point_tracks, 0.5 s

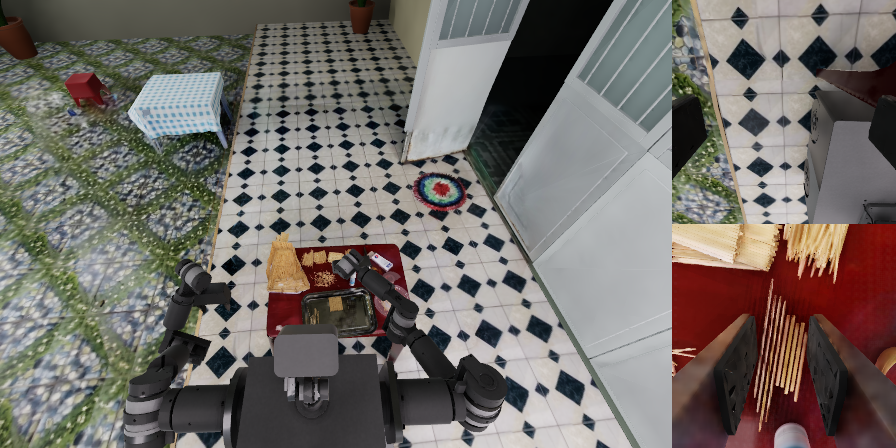R 57 211 1367, -6 31 95, 99 -13 10, 25. L -471 330 1150, 1 64 77, 100 -5 3, 86. Camera 1234, 0 -62 -79
0: (350.9, 264.5, 1.253)
1: (343.4, 269.9, 1.365)
2: (352.8, 268.4, 1.369)
10: (205.4, 293.9, 1.058)
11: (229.8, 307.0, 1.152)
12: (202.5, 308.7, 1.148)

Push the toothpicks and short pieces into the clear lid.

0: (351.1, 261.9, 1.236)
1: (343.9, 267.4, 1.348)
2: (352.8, 266.1, 1.352)
10: (205.5, 293.9, 1.058)
11: (229.8, 307.0, 1.152)
12: (202.6, 308.7, 1.148)
